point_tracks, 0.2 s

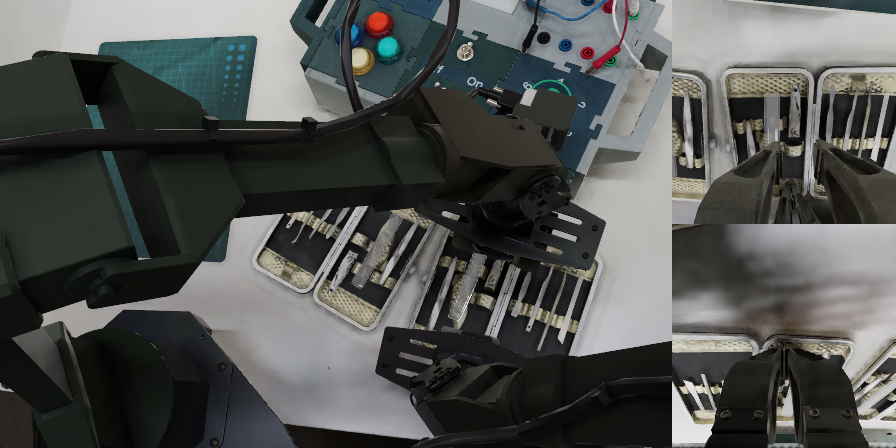R 131 127 676, 19 -1 98, -96 -22 18, 0. L 158 25 643, 16 33 93, 91 32 -27, 19. Camera 712, -18 -29 -94
0: (465.9, 376.5, 0.559)
1: (475.2, 351.5, 0.675)
2: (455.6, 346.5, 0.678)
10: (509.2, 206.2, 0.532)
11: (519.5, 257.0, 0.638)
12: (480.1, 243.4, 0.649)

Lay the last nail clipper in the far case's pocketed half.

0: (468.2, 375.7, 0.561)
1: (478.1, 351.2, 0.677)
2: (458.6, 346.0, 0.681)
10: (479.0, 181.5, 0.504)
11: (500.9, 238.5, 0.610)
12: (449.4, 223.6, 0.623)
